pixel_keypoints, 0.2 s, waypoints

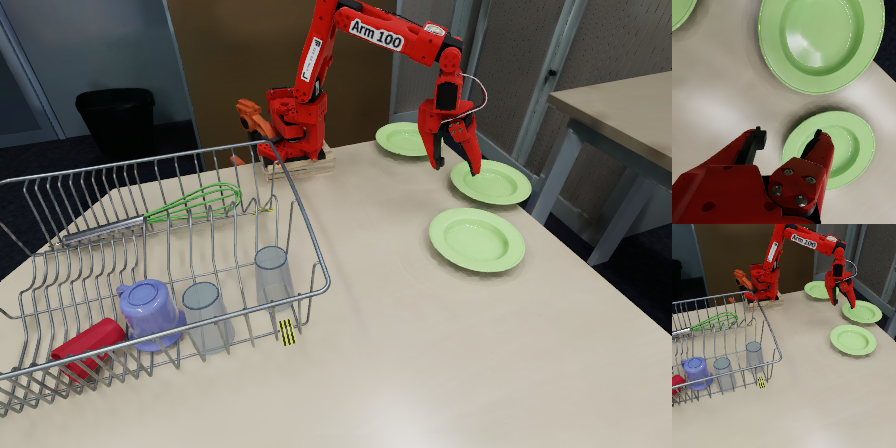R 170 -84 570, 9 78 62, 84 27 -46, 39. Camera 382, 1 -75 -66

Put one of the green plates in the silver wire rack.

R629290556599405543643410559
